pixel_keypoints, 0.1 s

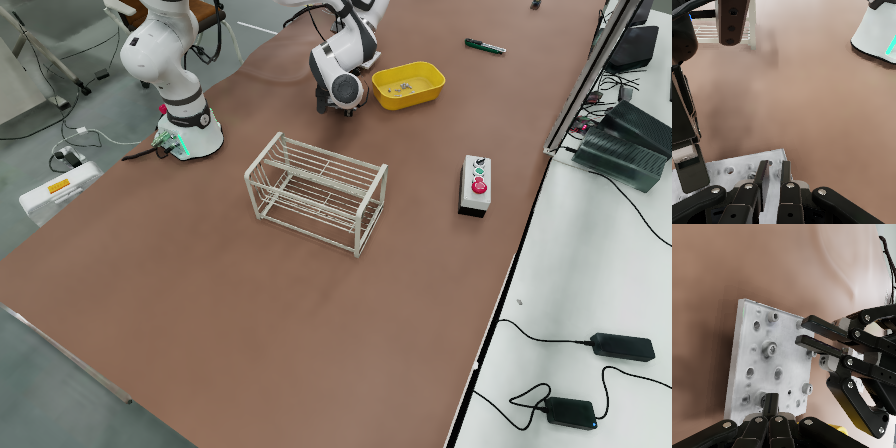R 48 -428 1314, 6 -25 97, 4 -97 -25, 0. L -9 -472 1327, -46 88 9, -85 -46 26, 14. Camera 869, -1 -59 -81

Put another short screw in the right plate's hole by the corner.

R513310502513321503513307501 L523237487501282495512291499
